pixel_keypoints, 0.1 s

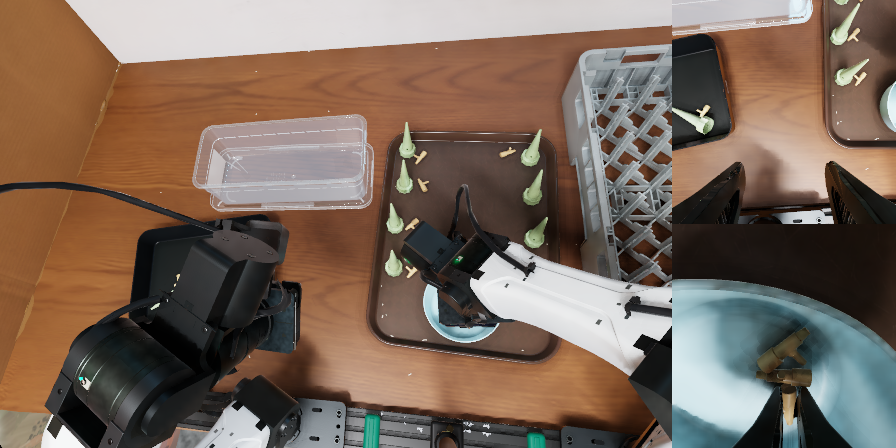R 221 138 701, 28 34 90, 96 -9 -27, 7. L -68 85 536, 25 -13 96, 97 7 -24, 43. Camera 754, -19 -38 -91

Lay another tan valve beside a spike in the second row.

R635599475626621480641620482 L398657500471608499418600501
